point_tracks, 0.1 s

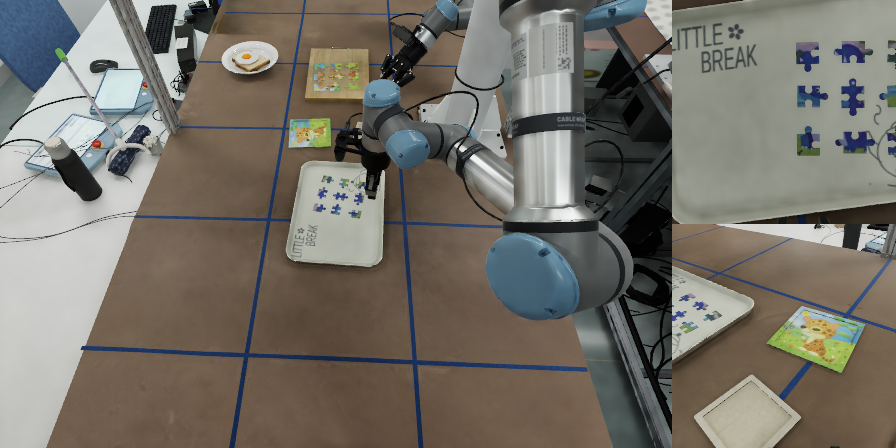R 163 -469 1407, -64 71 30, -53 -69 50, 40. L 98 -87 1106, 1 59 81, 22 -79 57, 26. Camera 984, -1 -59 -81
0: (408.2, 57.2, 1.372)
1: (389.0, 90.9, 1.392)
2: (378.7, 81.8, 1.422)
10: (375.6, 159.6, 1.009)
11: (373.9, 185.3, 1.119)
12: (371.0, 198.0, 1.093)

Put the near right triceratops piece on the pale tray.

0: (408.2, 57.2, 1.372)
1: (389.0, 91.0, 1.392)
2: (378.7, 81.8, 1.423)
10: (376.6, 161.6, 1.002)
11: (374.8, 187.2, 1.113)
12: (371.9, 200.1, 1.086)
